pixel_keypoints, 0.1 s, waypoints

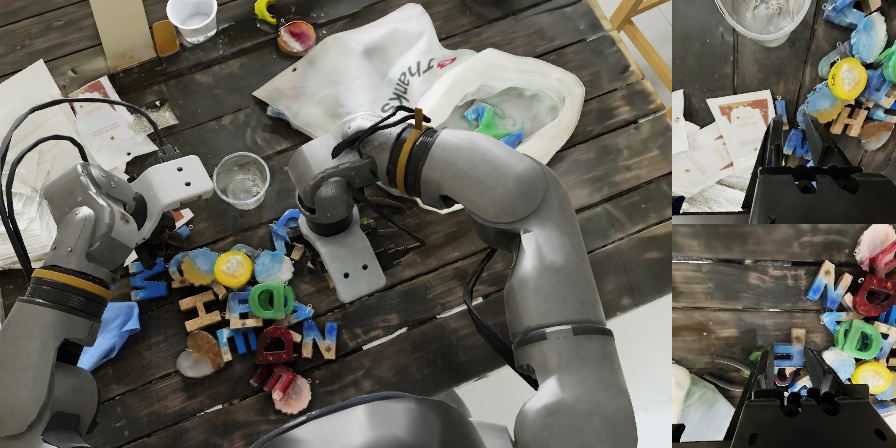R 1 46 682, 8 53 85, -92 37 -14, 31. L -193 13 688, 21 22 95, 51 80 -30, 22. Camera 701, 0 -32 -95

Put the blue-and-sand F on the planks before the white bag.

R491470488508550486492560493 L280472489345526494331488491
